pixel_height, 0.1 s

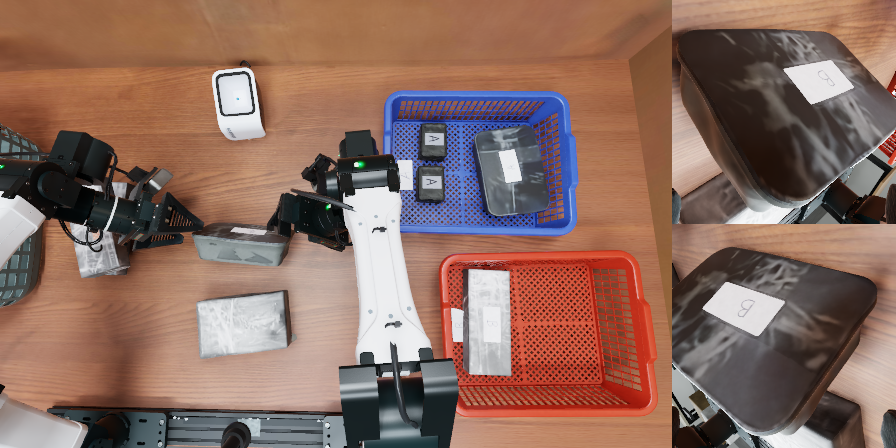R -100 588 65, -71 68 -17, 71 69 -17, 83. L -292 584 65, 70 69 -19, 71 -68 19, 86. Camera 699, -4 99 13, 100 4 0

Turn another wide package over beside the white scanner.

R289237098492507500499 L192232100493506500500
